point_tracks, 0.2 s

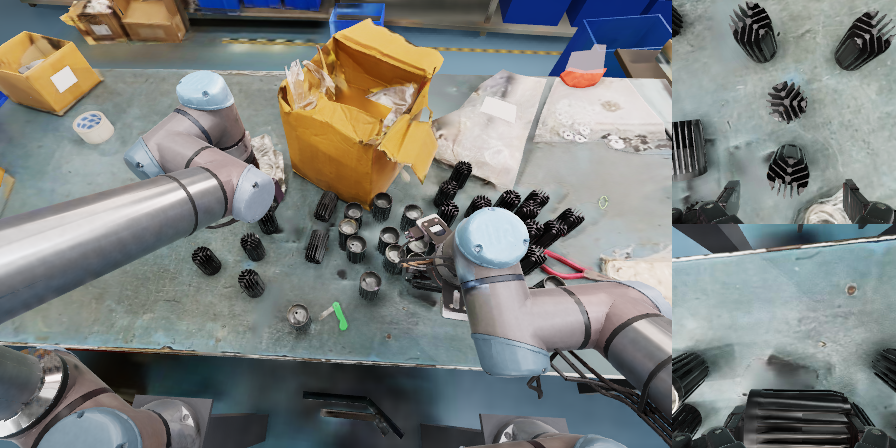R 204 117 679, 5 33 94, -99 -13 9, 77. L -184 -48 763, 8 52 85, -93 -27 25, 84. Camera 750, -2 -50 -87
0: (449.6, 268.4, 0.566)
1: (456.9, 283.0, 0.675)
2: (410.0, 276.5, 0.684)
10: (241.5, 170.2, 0.661)
11: (239.1, 198.2, 0.776)
12: (277.7, 209.3, 0.751)

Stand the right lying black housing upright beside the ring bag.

0: (415.3, 239.4, 0.549)
1: (416.5, 270.7, 0.649)
2: (388.5, 264.3, 0.655)
10: (216.0, 167.3, 0.655)
11: (233.6, 199.5, 0.773)
12: (264.7, 206.8, 0.719)
